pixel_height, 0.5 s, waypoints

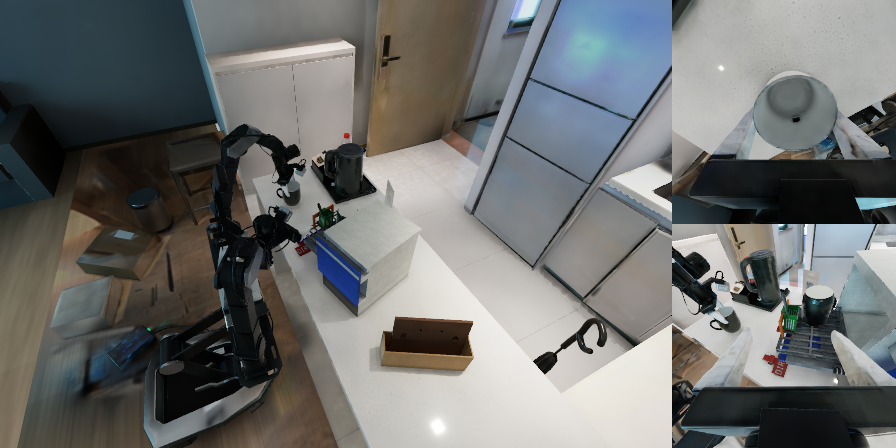R -139 804 829, 55 19 81, 81 10 -57, 101. L -222 954 1216, 23 97 -7, -20 -2 -98, 91. Camera 1055, 0 70 71, 100 0 0

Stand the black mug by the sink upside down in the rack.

R296216275530495560501 L297186206503537438459
